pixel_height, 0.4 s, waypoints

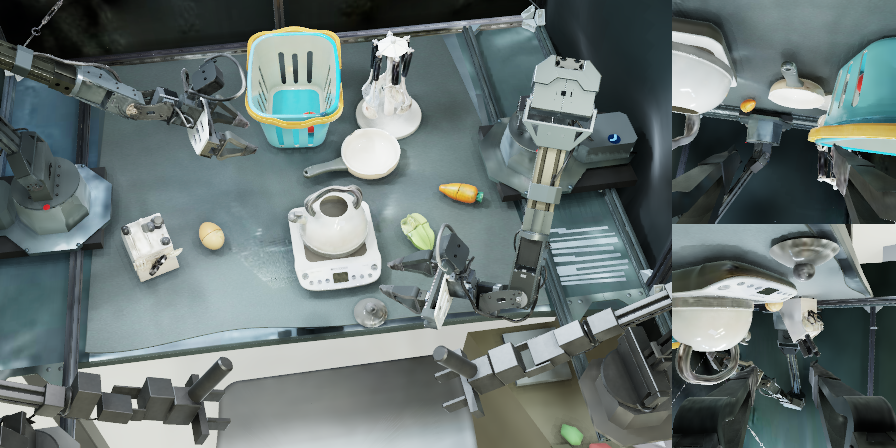R 90 1139 717, -91 24 33, -34 -1 -94, 41. L -163 1088 989, 84 53 16, -26 11 96, 63. Camera 1247, 0 81 59, 100 0 0

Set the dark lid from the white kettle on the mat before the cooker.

R397268129500500500501 L247136159500500500500
